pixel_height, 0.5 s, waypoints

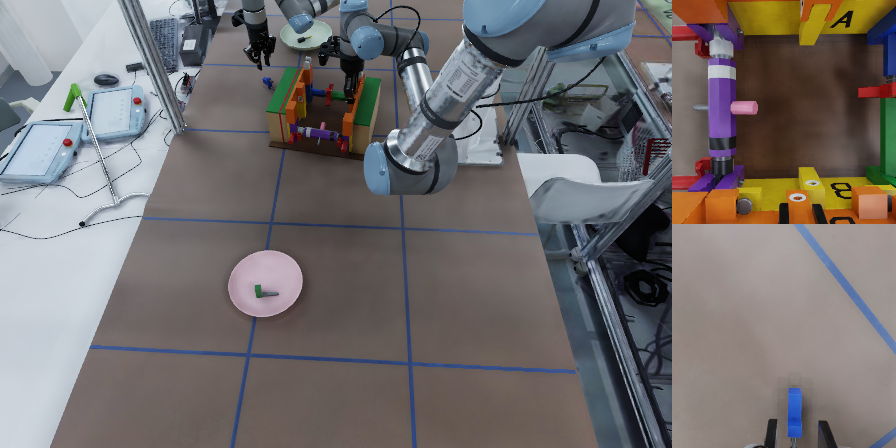R -279 931 1402, -1 100 0, 69 1 72, 34. L 47 868 1121, 0 100 1, 21 -1 98, 21. Camera 1026, 0 82 58, 100 0 0

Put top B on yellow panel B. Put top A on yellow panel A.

R263065096500500500499 L351096160500500500479
